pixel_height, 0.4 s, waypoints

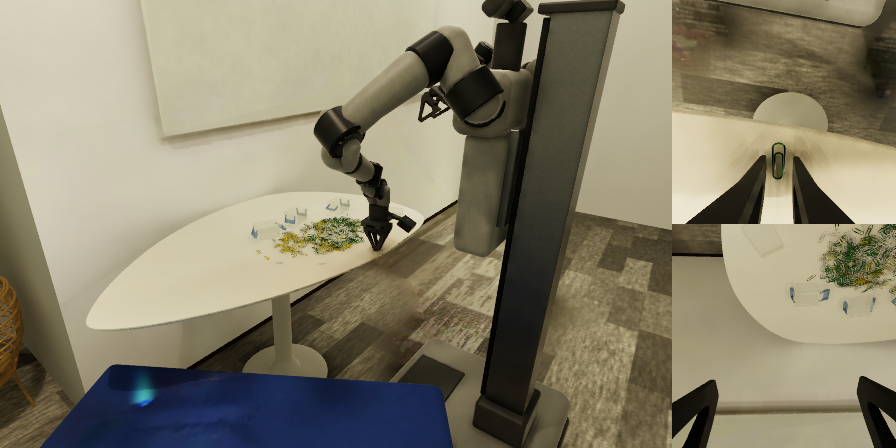R 286 180 1329, -45 82 34, -59 1 -81, 90. L 122 529 1124, 0 100 0, -52 0 -86, 16. Camera 540, 0 38 93, 100 0 0

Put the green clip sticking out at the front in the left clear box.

L378247010500499500490
